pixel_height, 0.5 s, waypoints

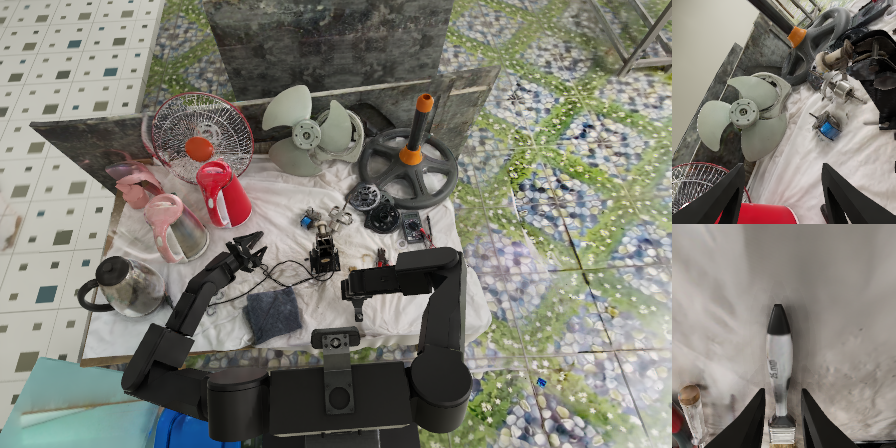R 51 1366 482, -2 98 18, -100 0 -7, 24. L -250 1134 571, 62 23 75, 35 77 -53, 53. Camera 1385, -1 87 49, 100 1 0

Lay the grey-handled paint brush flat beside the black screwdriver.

R355294013500500500499 L260241251500500500501
